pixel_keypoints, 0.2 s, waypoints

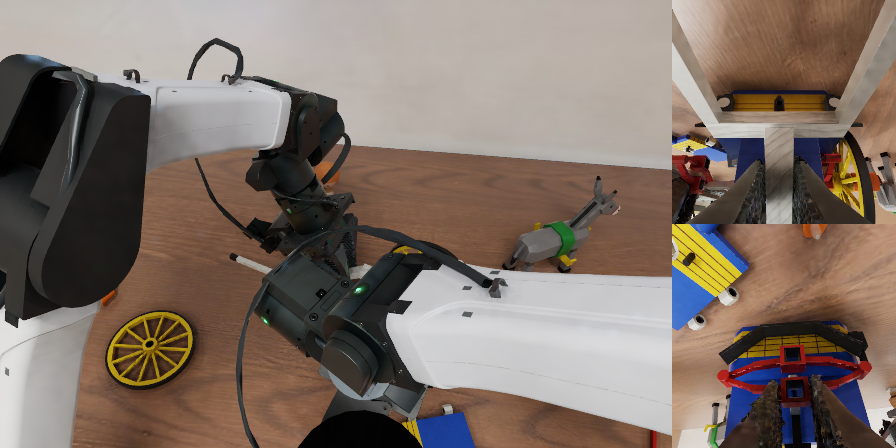R 56 163 511, 19 32 93, -90 -33 29, 15. L 12 62 594, 43 76 49, 42 -65 63, 13. Camera 567, 3 -70 -71

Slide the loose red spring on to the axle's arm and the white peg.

R540694515558705517543694508 L467464500512561493506577507
